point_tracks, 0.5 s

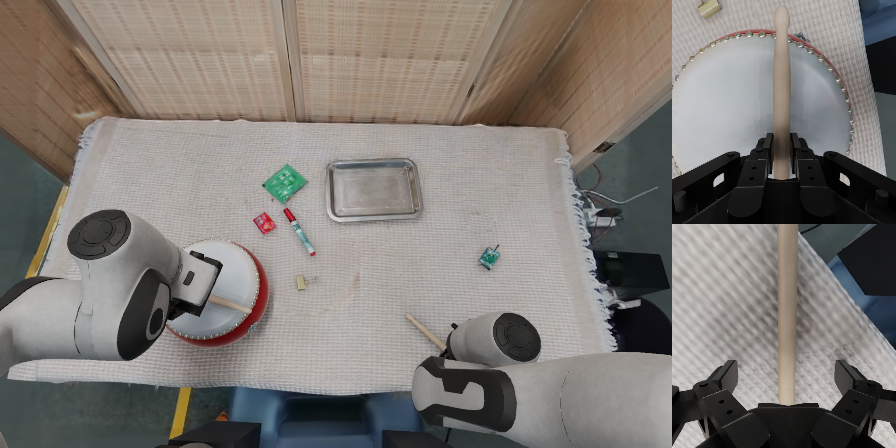R 257 288 826, -2 38 92, -68 67 -29, 85. L -280 137 719, -2 39 92, -30 88 -37, 15. Camera 889, 2 -38 -92
0: (466.4, 346.1, 0.715)
1: (461.2, 332.3, 0.841)
2: (434.1, 367.5, 0.811)
10: (171.7, 277.7, 0.608)
11: (191.9, 301.0, 0.712)
12: (199.8, 284.5, 0.725)

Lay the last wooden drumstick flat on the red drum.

0: (466.4, 346.1, 0.715)
1: (461.2, 332.3, 0.842)
2: (434.1, 367.5, 0.811)
10: (169.4, 282.2, 0.609)
11: (191.6, 301.3, 0.716)
12: (196.3, 291.9, 0.723)
